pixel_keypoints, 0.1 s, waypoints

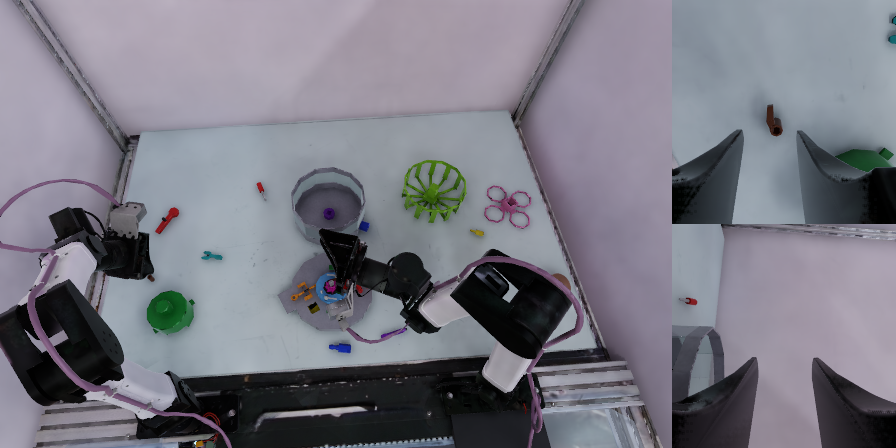R -24 34 841, -94 -31 15, -1 -40 -92, 36. L -447 96 945, 12 -1 99, 98 16 -12, 37. Camera 923, -1 -49 -87

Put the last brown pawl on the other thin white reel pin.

R535544499478525482478517485 L272572498316565499296559497
